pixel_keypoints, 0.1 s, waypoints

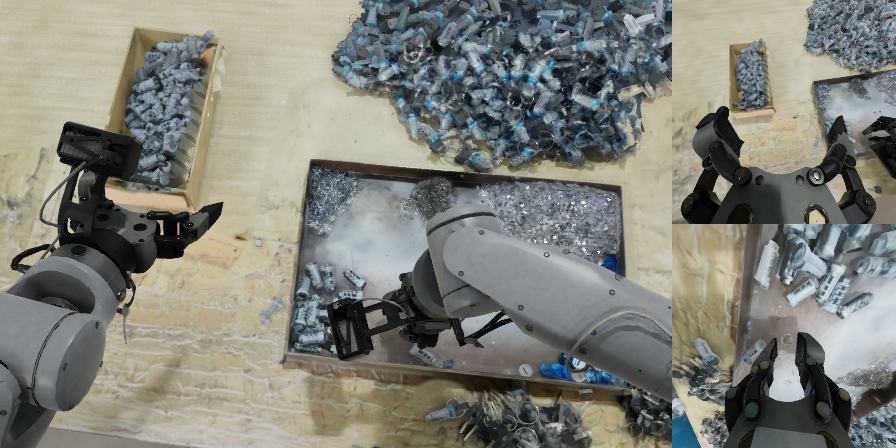R 91 130 884, -19 39 90, -23 -91 34, 25. L -189 -35 726, 23 -56 80, 97 23 -12, 121. Camera 890, 0 -35 -94

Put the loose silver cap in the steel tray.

R598605494573671493564617495
